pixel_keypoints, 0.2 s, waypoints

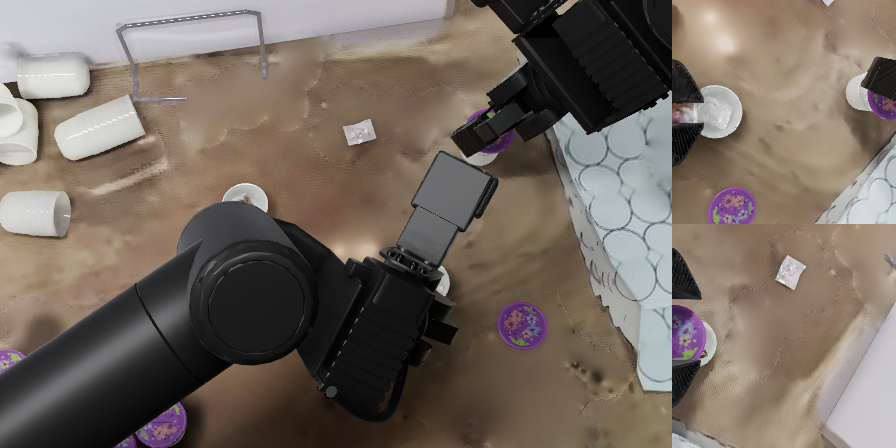R 148 -101 855, -23 13 97, 74 -62 26, 46. L 73 66 799, 21 -1 98, 86 47 -18, 17. Camera 828, 0 -39 -92

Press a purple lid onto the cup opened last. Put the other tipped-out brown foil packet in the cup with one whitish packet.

R701292516626367516669316513 L574607506601597508572578505
